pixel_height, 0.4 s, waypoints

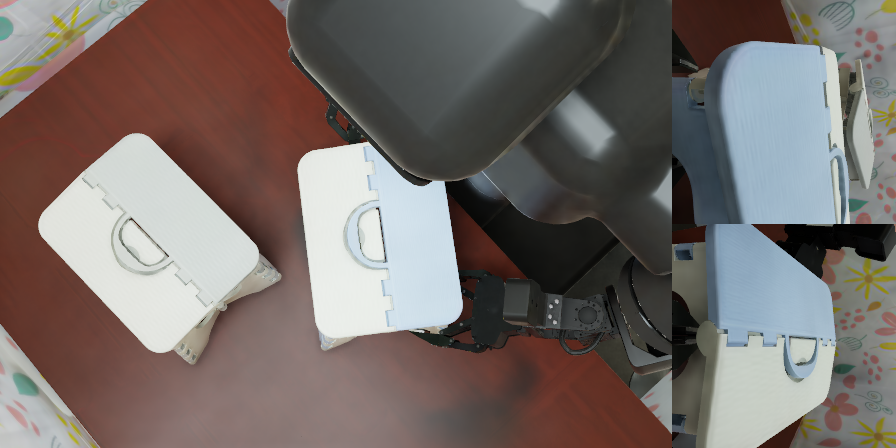R 39 1026 269, 14 43 -89, -99 0 -16, 0. L 108 1072 86, -92 38 12, 14 3 99, 59. Camera 1173, 0 98 18, 100 0 0

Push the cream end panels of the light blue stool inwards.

R367159147 L421306100500500500479
